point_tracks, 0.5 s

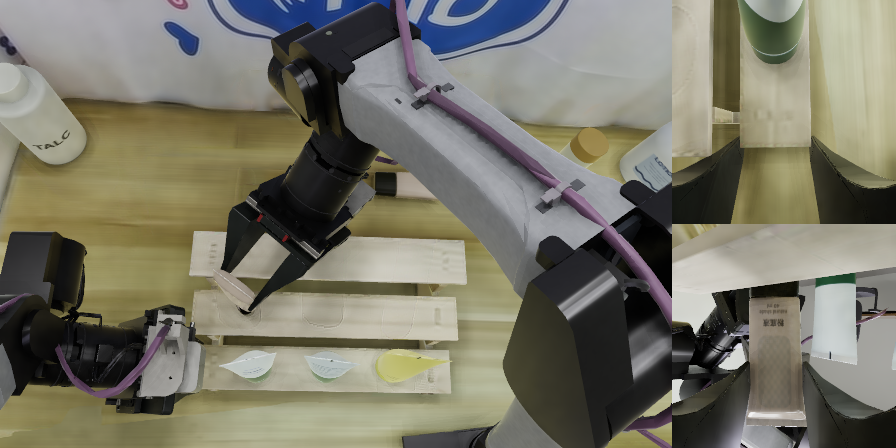R -84 54 488, -50 72 47, 77 62 -13, 36. L -161 160 588, 75 24 61, -3 94 -33, 48. Camera 658, 7 -32 -95
0: (307.0, 184.5, 0.431)
1: (223.3, 263.1, 0.492)
2: (268.5, 301.6, 0.484)
10: (80.5, 357.5, 0.514)
11: (189.3, 398.3, 0.576)
12: (196.4, 335.4, 0.599)

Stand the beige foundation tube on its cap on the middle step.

0: (309.6, 192.6, 0.450)
1: (233.8, 274.6, 0.508)
2: (268.9, 304.5, 0.500)
10: (80.4, 357.6, 0.514)
11: (189.9, 392.4, 0.578)
12: (195.7, 340.8, 0.597)
